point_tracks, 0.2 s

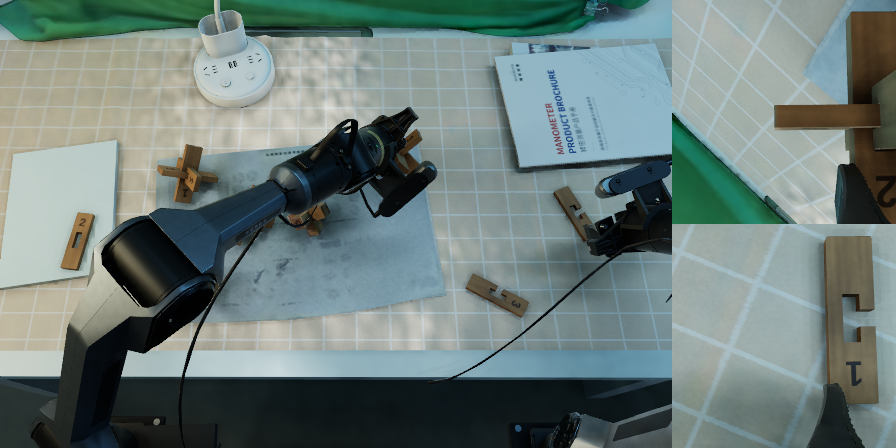R 398 2 873, -15 -5 99, 92 -37 12, 45. L 71 -121 886, 28 -23 93, -72 59 36, 24. Camera 855, 0 -38 -92
0: (664.4, 230.1, 0.754)
1: (588.4, 233.7, 0.869)
2: (626.8, 217.4, 0.877)
10: (364.9, 151.6, 0.775)
11: (372.8, 152.0, 0.895)
12: (395.3, 133.0, 0.878)

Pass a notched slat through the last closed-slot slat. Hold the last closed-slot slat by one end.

0: (661.7, 232.5, 0.755)
1: (584.6, 237.3, 0.868)
2: (621.9, 220.9, 0.878)
10: (364.0, 149.3, 0.773)
11: (378.6, 144.3, 0.889)
12: (388.6, 135.6, 0.881)
